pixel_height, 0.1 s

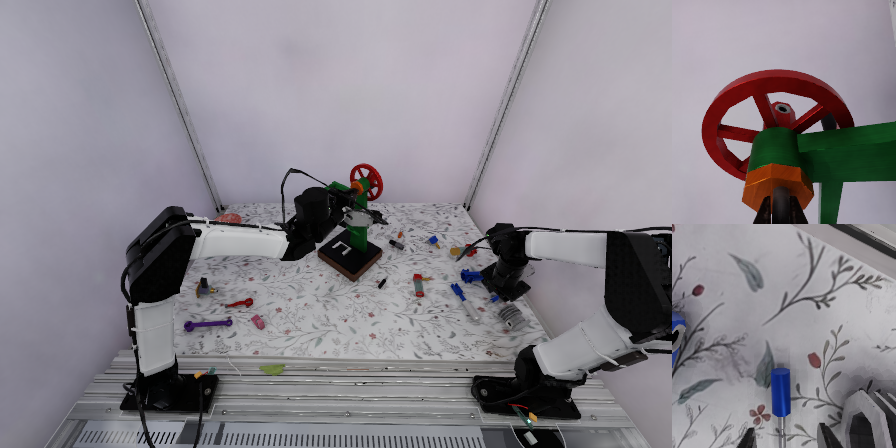R 465 625 418, 23 97 10, 42 0 -91, 32. L 43 368 584, 53 -3 84, -8 99 9, 9. Camera 666, -1 64 77, 100 2 0

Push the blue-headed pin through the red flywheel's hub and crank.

R495296028502498500501 L354193299501502500491
